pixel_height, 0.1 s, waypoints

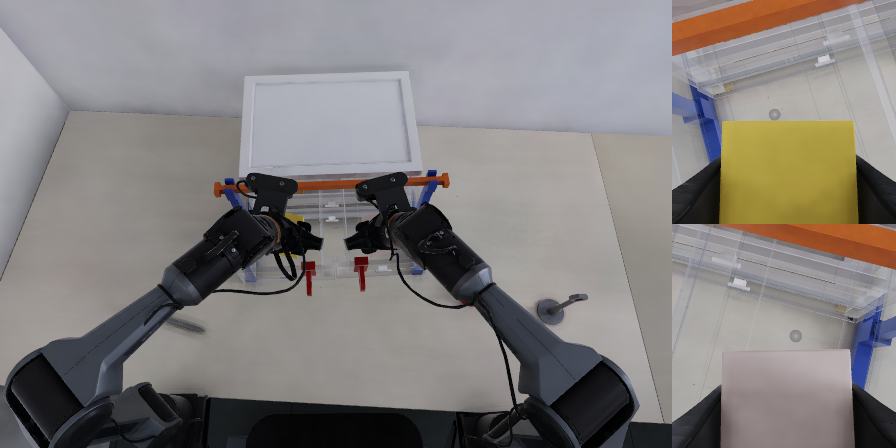R 84 718 315, -13 90 42, 95 -1 30, 60. L -93 700 305, 11 90 43, 97 0 -24, 60. Camera 937, 0 91 41, 100 0 0

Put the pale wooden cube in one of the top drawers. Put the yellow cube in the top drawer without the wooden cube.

R380228215502500501459 L285231227502499499460
